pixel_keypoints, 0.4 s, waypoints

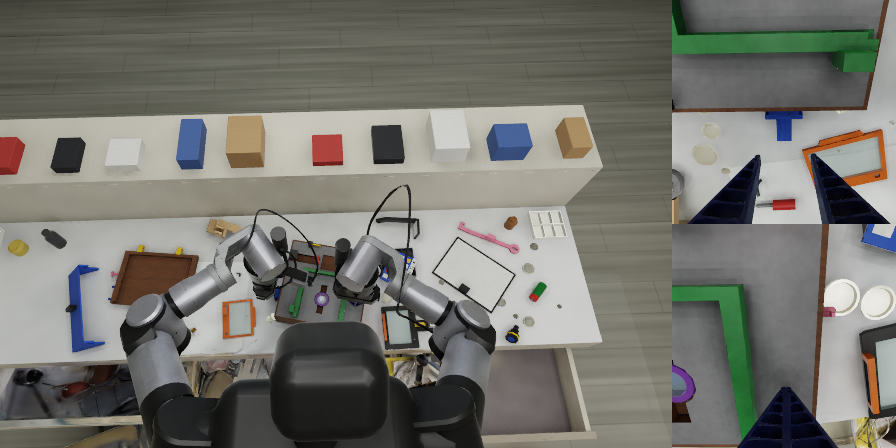R 54 222 1295, -2 42 91, 98 17 -6, 2. L -185 173 1290, 0 42 91, -17 90 -41, 42. Camera 1341, 1 -42 -91

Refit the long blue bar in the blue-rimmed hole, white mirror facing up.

R522600500514617500524619500 L429575514433609514438583511
